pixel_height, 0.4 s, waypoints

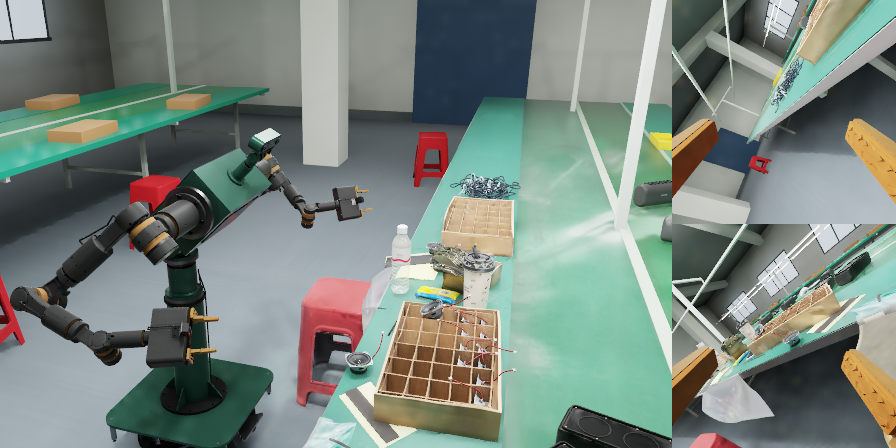R -302 753 1277, 100 -7 0, 4 61 -79, 72. L 137 793 2474, 89 2 46, 20 89 -41, 72. Base. Camera 897, 0 34 94, 100 0 0

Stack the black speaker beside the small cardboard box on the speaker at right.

R212335144 L368200104500500500500 B520493503
